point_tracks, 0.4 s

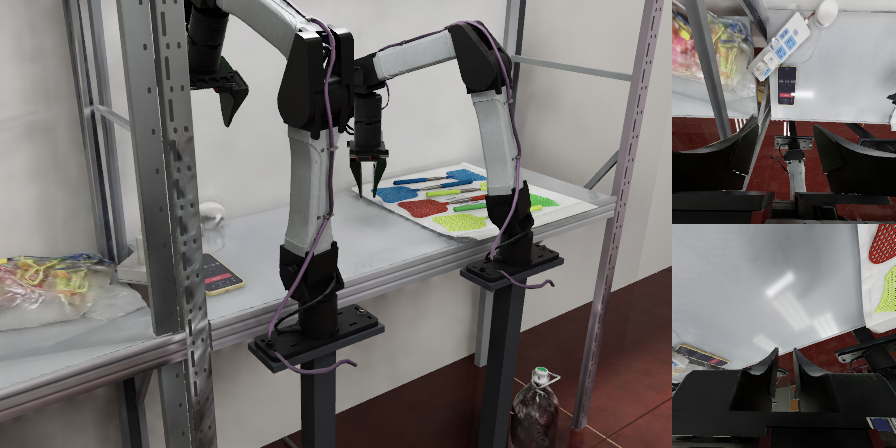R 66 -70 1437, 0 93 37, 100 0 -2, 23. L -230 -175 1161, -29 68 68, 81 -20 55, 87. Camera 580, 0 -93 -38
0: (368.1, 135.1, 1.392)
1: (357.0, 190.7, 1.437)
2: (377.4, 190.8, 1.436)
10: (213.0, 62.1, 1.080)
11: (229.3, 117.4, 1.190)
12: (171.6, 124.9, 1.132)

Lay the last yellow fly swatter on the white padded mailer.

0: (367.8, 134.5, 1.392)
1: (356.3, 190.1, 1.437)
2: (377.1, 190.2, 1.437)
10: (213.1, 62.0, 1.080)
11: (229.4, 117.4, 1.190)
12: (171.6, 124.8, 1.132)
